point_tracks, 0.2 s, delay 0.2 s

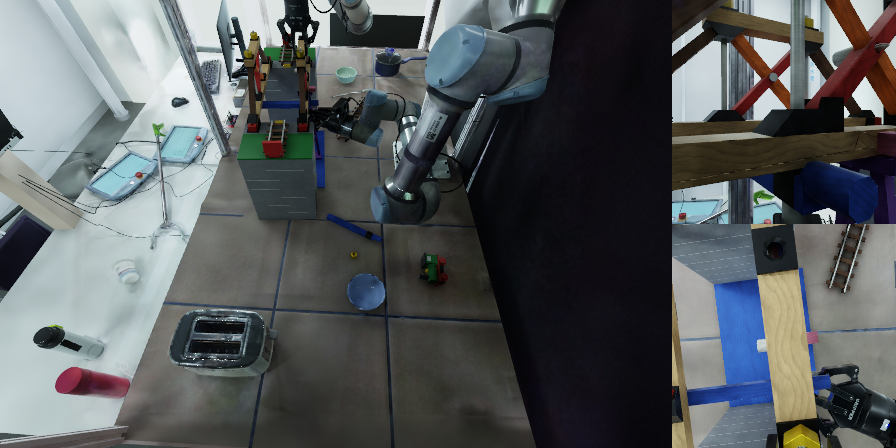R -121 -592 986, -1 56 83, 99 9 -6, 36. L -117 -456 1177, -88 -41 25, 48 -72 50, 20. Camera 1019, 1 -57 -82
0: (296.9, 9.8, 0.887)
1: (292.6, 50.6, 0.987)
2: (308.7, 51.6, 0.984)
10: (332.9, 121.9, 1.146)
11: (309.8, 110.0, 1.187)
12: (304.7, 115.1, 1.167)

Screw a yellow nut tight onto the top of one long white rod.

0: (296.7, 9.8, 0.886)
1: (292.4, 52.1, 0.981)
2: (308.4, 50.0, 0.990)
10: (332.9, 122.0, 1.146)
11: (308.6, 111.3, 1.182)
12: (305.9, 113.9, 1.172)
